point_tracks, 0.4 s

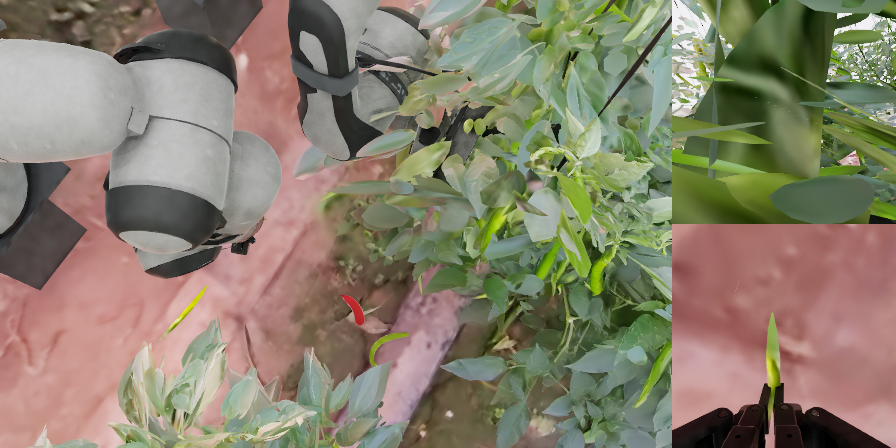R -147 -12 1452, 4 1 100, 17 -99 0, 6. L 294 -30 974, 84 49 -23, -45 87 22, 9. Camera 1431, 0 -23 -97
0: (240.7, 215.7, 1.333)
1: (250.3, 224.4, 1.452)
2: (252.9, 209.8, 1.452)
10: (497.2, 149.7, 1.001)
11: (581.8, 209.2, 0.977)
12: (594.6, 187.5, 0.971)

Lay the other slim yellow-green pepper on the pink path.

0: (241.1, 213.4, 1.328)
1: (251.2, 226.6, 1.448)
2: (255.7, 201.1, 1.448)
10: (503.7, 146.7, 0.999)
11: (589.6, 204.5, 0.976)
12: (598.8, 189.5, 0.972)
